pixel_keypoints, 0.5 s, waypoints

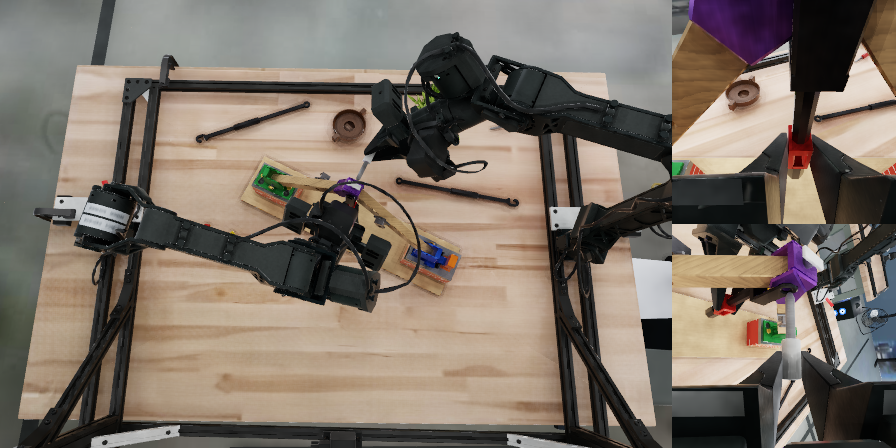R 61 -116 708, -77 31 56, -63 -46 -62, 13. L 26 -28 791, 38 -64 66, 90 43 -10, 14. Camera 913, 0 -23 -97

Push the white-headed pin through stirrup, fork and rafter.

R602351498539405493532394504 L488545499520481500510474499
